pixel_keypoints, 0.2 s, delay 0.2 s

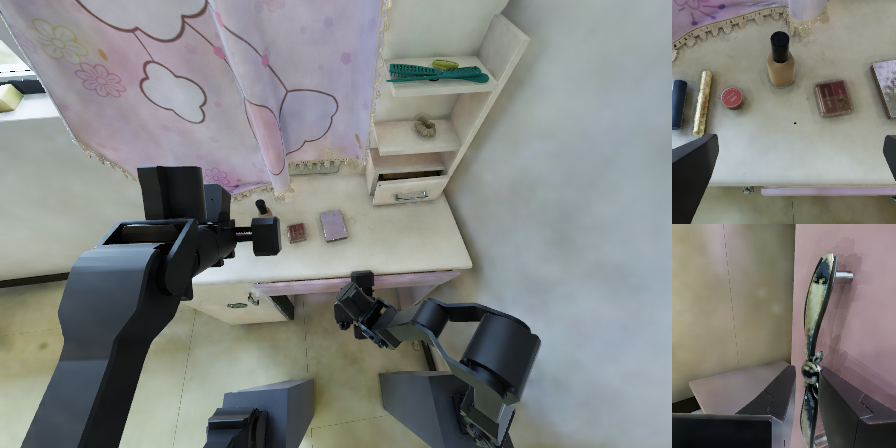R 71 220 725, -11 -6 99, -6 -100 -6, 8. L -187 14 449, -4 -14 99, 100 -5 4, 84. Camera 640, 0 -53 -85

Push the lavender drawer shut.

R532627507522607505521599506 L371533500432509500373513500
